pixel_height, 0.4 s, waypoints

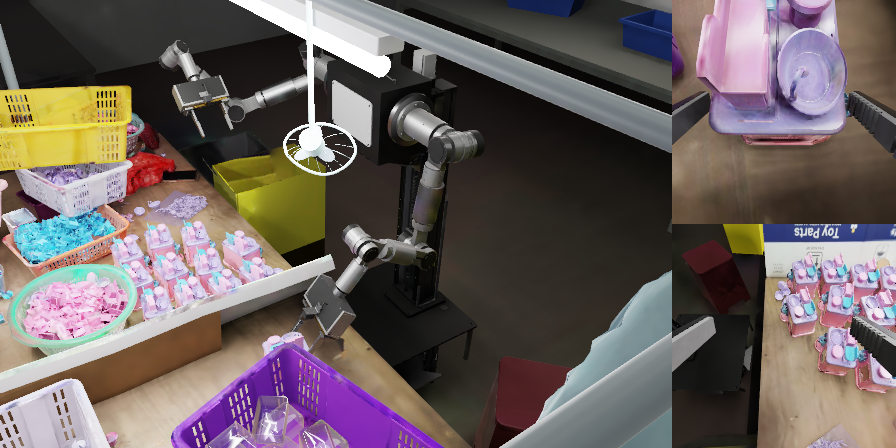R -380 912 1863, 41 64 -65, -84 0 -54, 92. L -94 1200 1203, -57 79 -23, -38 -1 92, 91. Base. Camera 1278, 0 56 83, 100 0 0

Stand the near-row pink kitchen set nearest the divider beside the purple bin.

R217130366500500500501 L298329130500502499501 B500500500
